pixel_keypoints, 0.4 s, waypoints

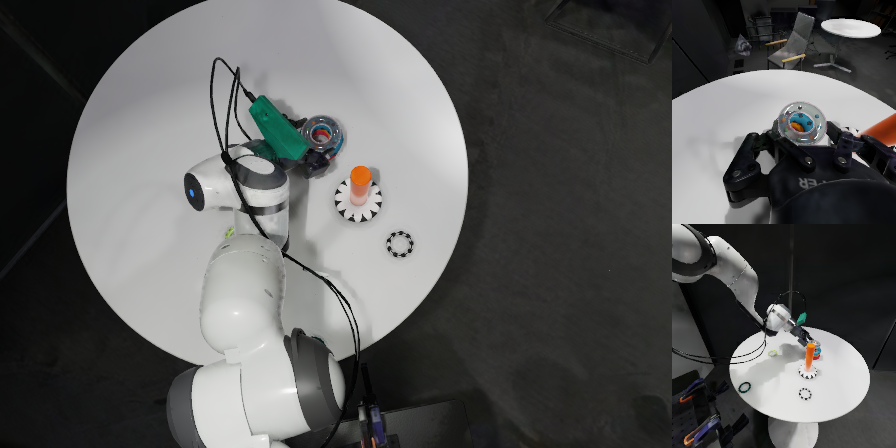R -36 -185 1256, 60 -39 69, 66 73 -16, 83. Camera 1294, -1 -22 -98

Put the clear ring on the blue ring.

R445392517472352514491383520
